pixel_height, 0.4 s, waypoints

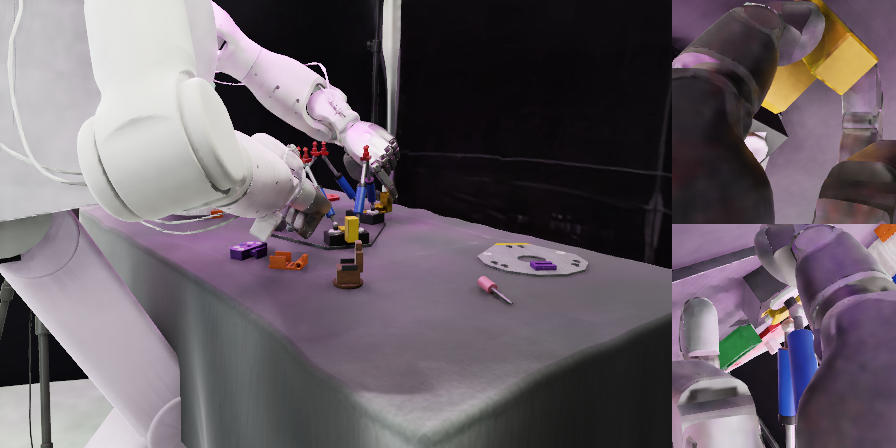R -100 236 1015, -31 79 53, -88 -3 -47, 31, tips -51 -77 196, -48 -115 195, -27 -78 95, -8 -80 90, 11 -87 79. L 105 221 1240, 41 88 26, 75 -16 -65, 17, tips -47 83 191, -47 110 192, -30 81 94, -8 84 90, 10 90 79. Camera 267, 0 22 98, 100 0 0

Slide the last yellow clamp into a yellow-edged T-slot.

R282230028500500500503t500499500i500501500 L385198046500500501483t500500500i500501500
